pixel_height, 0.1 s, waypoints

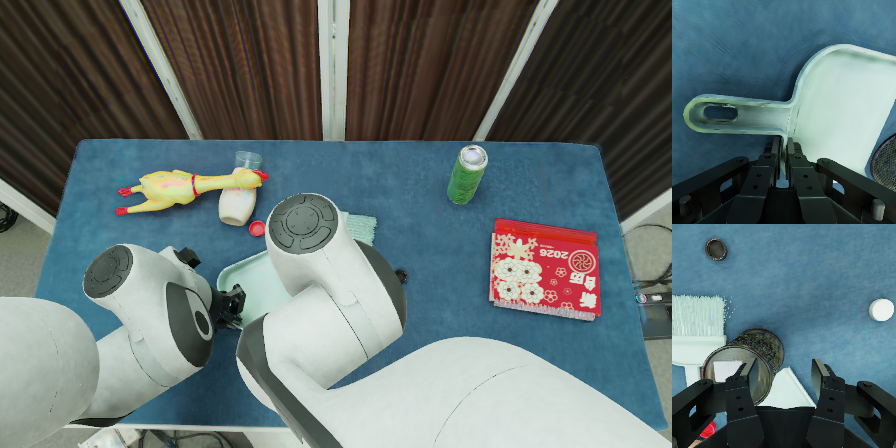R -34 745 173, 1 100 0, -20 1 -98, 48. L -199 844 157, 23 97 0, 77 -19 61, 5. Camera 873, -1 93 38, 100 1 0

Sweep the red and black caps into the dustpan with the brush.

R316271127500498500499 L232320029499499500495
